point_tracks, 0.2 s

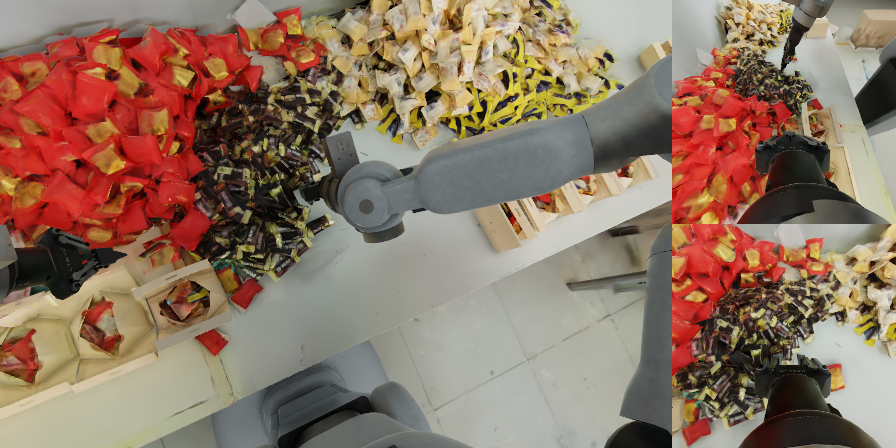R -46 -83 806, -32 -17 93, 91 -34 25, 39. L -331 49 621, 31 -3 95, 41 91 -11, 0. Camera 801, 19 -20 -96
0: (331.2, 187.3, 0.694)
1: (299.4, 187.2, 0.799)
2: (326.4, 178.0, 0.813)
10: (44.8, 265.1, 0.507)
11: (124.5, 261.4, 0.620)
12: (120.0, 249.6, 0.622)

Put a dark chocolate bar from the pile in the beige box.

0: (328.2, 186.1, 0.697)
1: (296.8, 185.9, 0.801)
2: (324.6, 177.0, 0.816)
10: (45.1, 265.3, 0.507)
11: (124.7, 261.5, 0.620)
12: (120.2, 249.7, 0.622)
